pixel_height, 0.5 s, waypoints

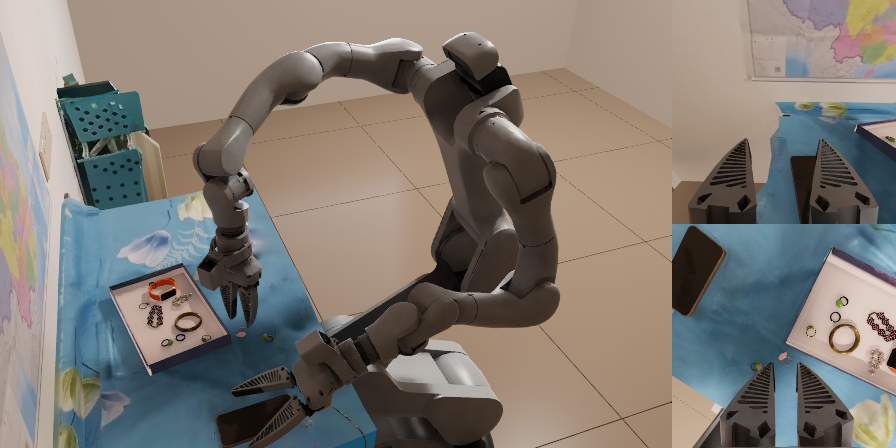R -214 1010 1105, 0 100 0, -84 0 55, 41. L -164 965 785, -87 38 -31, -33 0 94, 119. Base. Camera 1060, 0 56 83, 100 0 0

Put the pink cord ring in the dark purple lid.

R243324025501500500502 L246418096500500500500 B500500500
